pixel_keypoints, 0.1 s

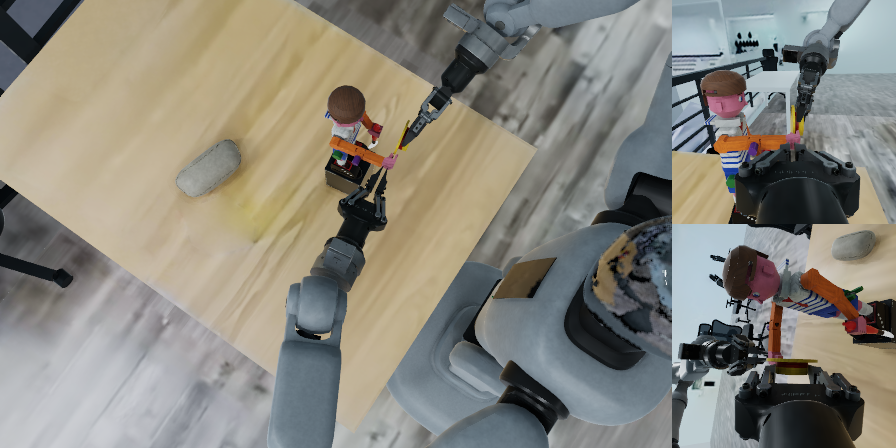R 133 -160 1092, -60 74 31, 16 -26 95, 43. L 88 -98 1073, 40 -79 46, 91 41 -8, 7. Camera 1356, -1 -22 -97

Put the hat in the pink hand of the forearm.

R611302503569379522570377484 L522497500553425500541418500
